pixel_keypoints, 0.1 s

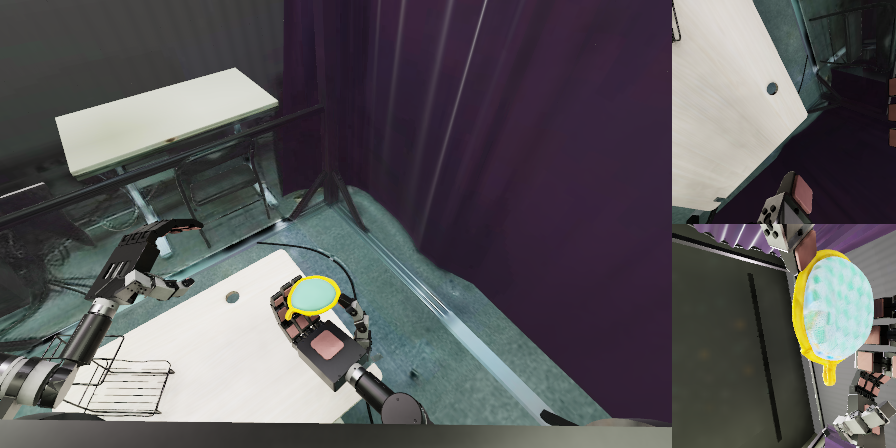R -24 172 749, 13 -82 55, -96 -24 -13, 89, tips -35 87 164, 15 186 208, 7 208 180, 2 226 150. L -372 122 793, 92 -29 27, 36 32 -88, 118, tips -33 -92 163, 55 -218 212, 51 -244 186, 47 -261 153. Base. Camera 997, -1 -67 -74

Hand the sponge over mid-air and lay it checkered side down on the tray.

R482689500511615499468602500t499500499i501500500m501500500r499500500 L328583503376579486381545502t500500499i501500500m500500500r500500500
